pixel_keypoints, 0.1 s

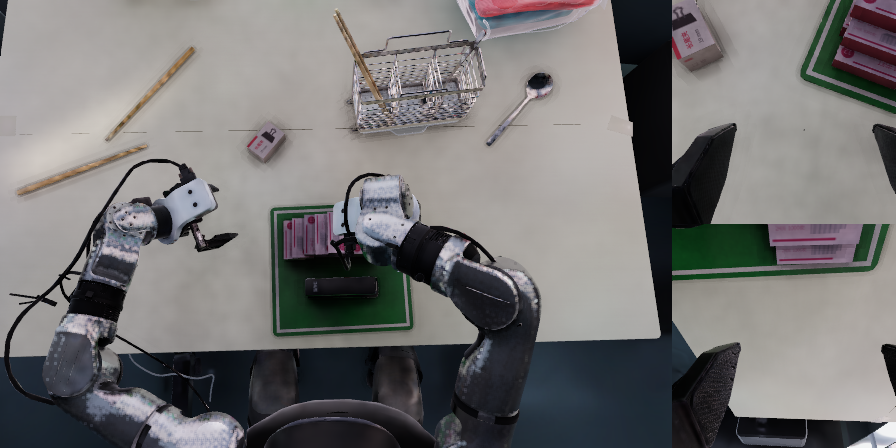R 107 5 753, 27 20 94, -1 -98 21, 79. L -182 -17 794, 63 -14 76, 42 89 -18, 78. Camera 863, 1 -21 -98

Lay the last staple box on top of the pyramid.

R556478495570554497567454497 L320499500400527499377442500
